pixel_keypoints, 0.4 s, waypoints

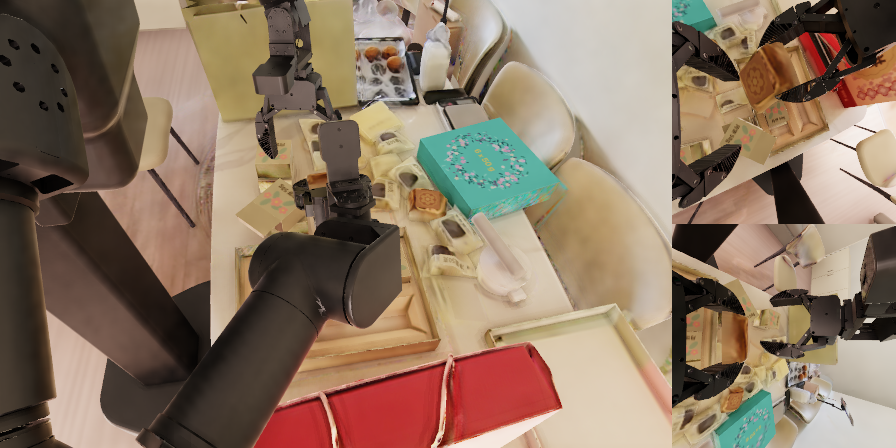R -13 -70 711, -15 -35 93, 98 -14 10, 70. L -62 -117 767, 3 82 58, -98 -8 17, 98. Camera 838, 0 -60 -80

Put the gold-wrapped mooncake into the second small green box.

R503471500468445501516434500 L434362539421417582472449556
